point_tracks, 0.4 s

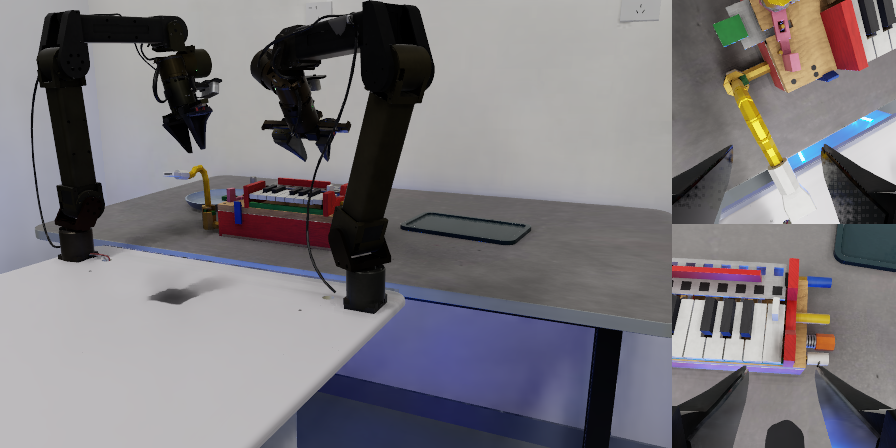R -40 -131 1163, 24 61 75, 92 10 -37, 43. L -309 -171 1316, 25 96 13, 64 -6 -76, 58. Camera 371, -1 -97 -26
0: (297.6, 109.0, 1.073)
1: (300.4, 155.2, 1.175)
2: (330.3, 157.1, 1.152)
10: (178.8, 91.4, 1.300)
11: (202.8, 142.8, 1.286)
12: (186.3, 148.5, 1.345)

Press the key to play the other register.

0: (308.8, 94.8, 1.043)
1: (293.8, 143.5, 1.142)
2: (336.0, 144.7, 1.134)
10: (146.1, 85.3, 1.284)
11: (176.8, 132.4, 1.266)
12: (171.3, 139.3, 1.339)
